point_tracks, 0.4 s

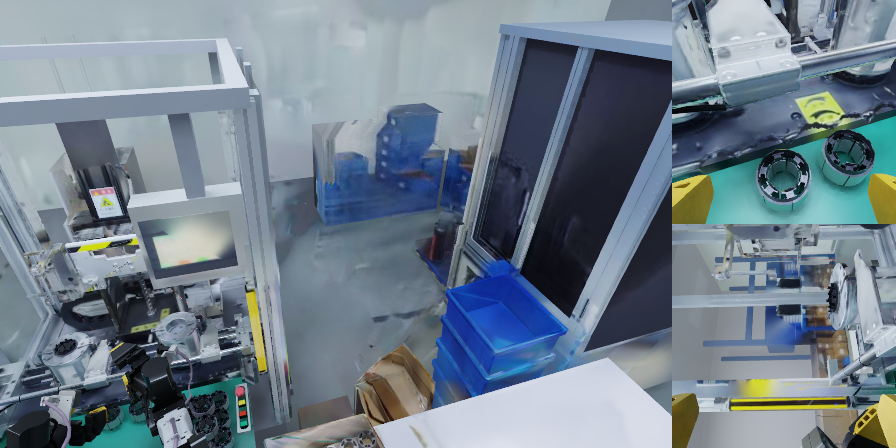R -550 362 984, -86 -26 45, 1 86 51, 93. L -664 496 1014, 4 -16 99, 100 1 -4, 78. Camera 1104, 0 -85 -53
0: (152.3, 385.6, 0.930)
1: (115.7, 349.6, 0.955)
2: (128.6, 379.1, 1.013)
10: (50.4, 443.6, 0.896)
11: (103.8, 411.4, 1.012)
12: (67.9, 410.3, 1.016)

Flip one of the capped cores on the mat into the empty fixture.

0: (152.3, 385.5, 0.930)
1: (115.7, 349.5, 0.955)
2: (128.7, 379.1, 1.013)
10: (60.5, 448.1, 0.929)
11: (111.3, 417.2, 1.045)
12: (76.9, 415.1, 1.050)
